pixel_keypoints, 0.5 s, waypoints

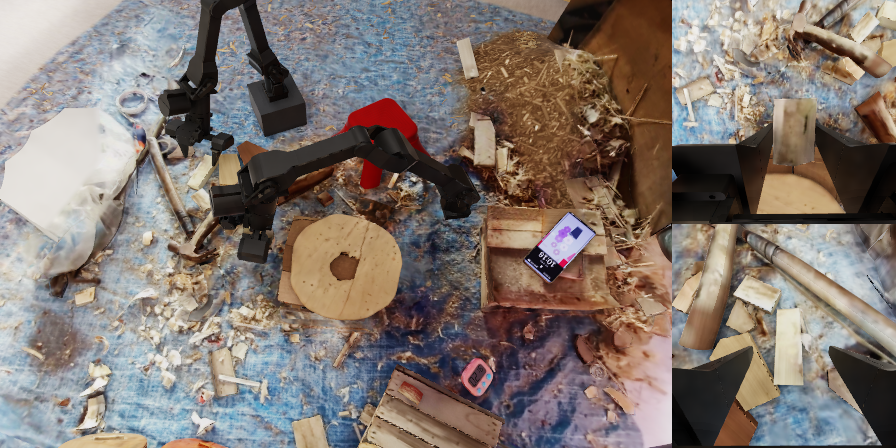R -389 -188 1368, -15 82 55, -94 -30 18, 86. L -179 29 1092, -21 49 85, 10 -85 51, 40. Camera 1141, 0 -51 -86

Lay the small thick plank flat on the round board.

R365343500381409500349395500 L462506464452541455454553475
